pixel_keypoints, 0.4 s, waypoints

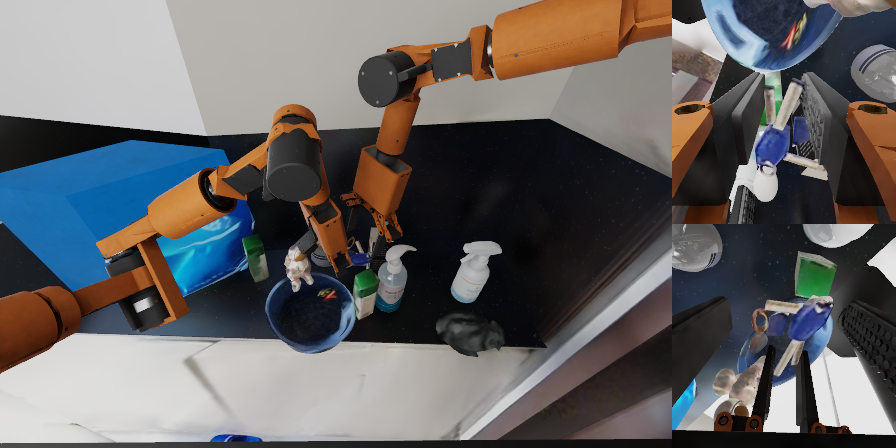R 52 34 633, -14 72 68, 61 60 -51, 71. L 1 79 623, 15 58 80, -48 -67 57, 24. Base. Camera 701, 1 -71 -70

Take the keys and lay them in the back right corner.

R537476532510522527541567522 L490509500496550497505571503
